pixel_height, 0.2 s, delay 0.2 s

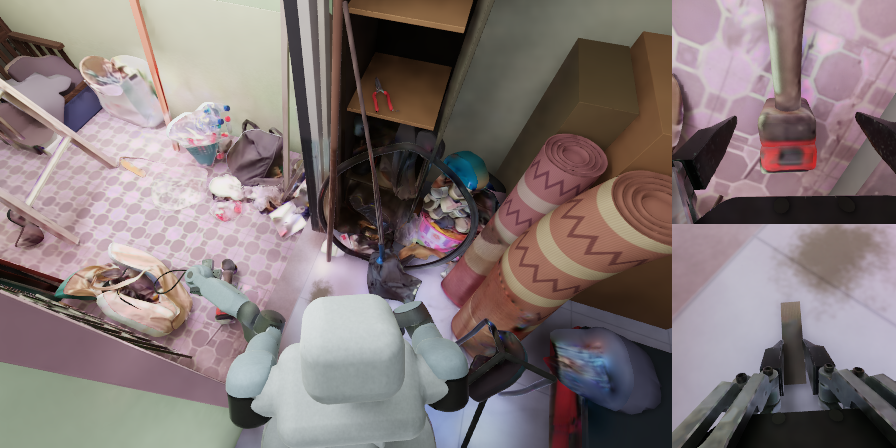R -107 1524 409, -18 82 54, 94 -1 33, 19. L -520 1453 520, -1 99 14, 100 0 7, 101. Camera 1535, -1 85 52, 100 1 0

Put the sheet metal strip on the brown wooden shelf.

R316315094501500501481
